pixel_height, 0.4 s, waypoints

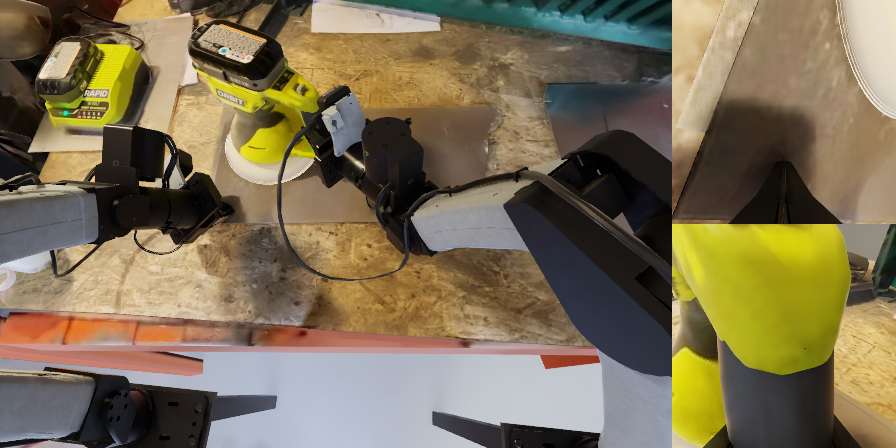R -53 457 381, -62 16 76, 77 -4 64, 30. L -211 542 282, 36 84 41, 76 -52 39, 0. Camera 559, -4 91 42, 100 4 0

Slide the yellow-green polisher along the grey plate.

R300147096498492502490 L223225000491498507500
